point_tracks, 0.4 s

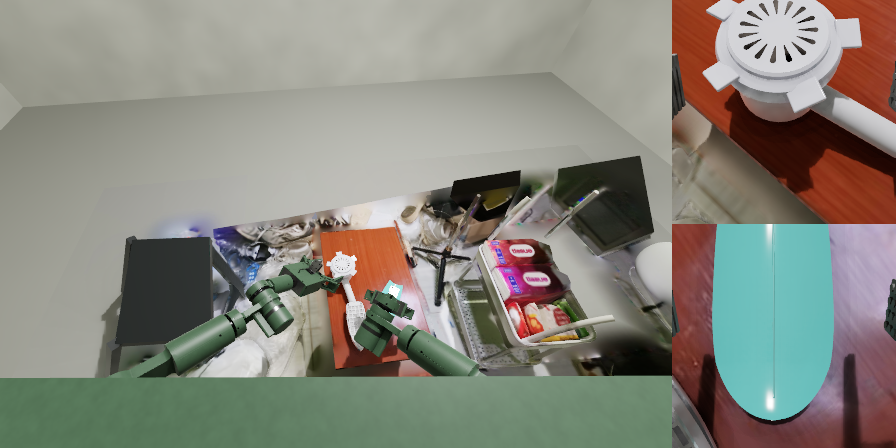R 177 270 974, 18 28 94, 89 36 -27, 85. L -16 155 979, 49 0 87, 74 53 -41, 85. Base. Camera 1005, 0 -62 -79
0: (388.6, 304.1, 0.860)
1: (374.3, 298.1, 0.988)
2: (404.0, 311.7, 0.959)
10: (311.1, 275.7, 0.875)
11: (342.9, 279.6, 0.958)
12: (320.0, 260.9, 1.001)
base: (0.000, 0.000, 0.000)

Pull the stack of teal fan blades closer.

0: (384.5, 309.9, 0.893)
1: (371.4, 303.7, 1.020)
2: (399.1, 316.8, 0.992)
10: (311.1, 275.7, 0.875)
11: (342.8, 279.6, 0.958)
12: (320.0, 260.9, 1.001)
